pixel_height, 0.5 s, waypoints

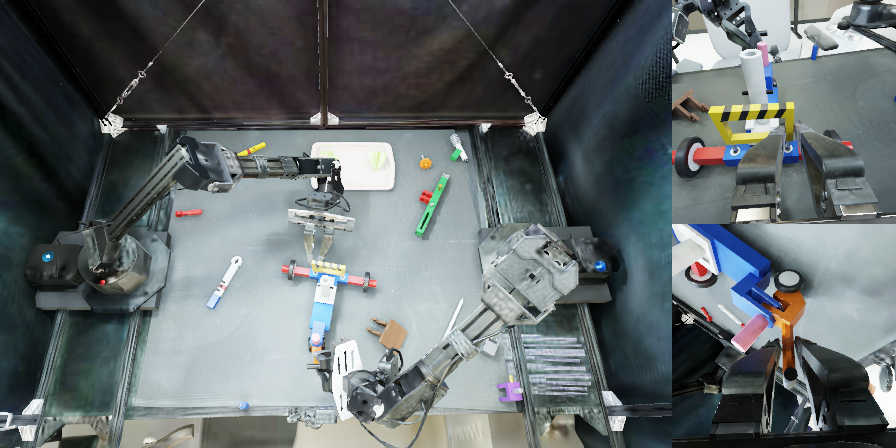R -25 897 106, -51 72 47, 6 58 -81, 11. L -33 898 313, -16 24 -96, -99 0 16, 7. Camera 974, 1 91 42, 100 -2 0

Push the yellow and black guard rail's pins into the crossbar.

R317359078500500500489 L315264071500500500493
